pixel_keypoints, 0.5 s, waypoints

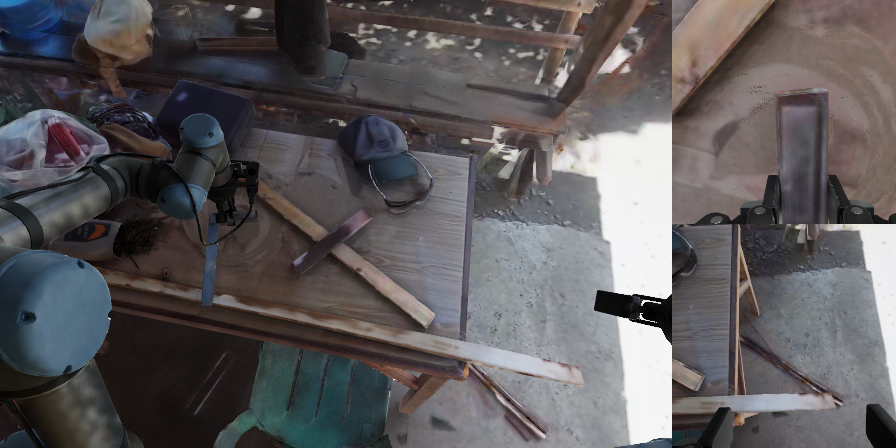R 412 115 599, 12 8 99, 97 19 -14, 87. L -259 -20 1083, 0 51 86, 6 86 -51, 32. Camera 992, 0 -52 -86

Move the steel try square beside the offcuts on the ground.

R855644500756612500842639499 L368442507382489515379481498
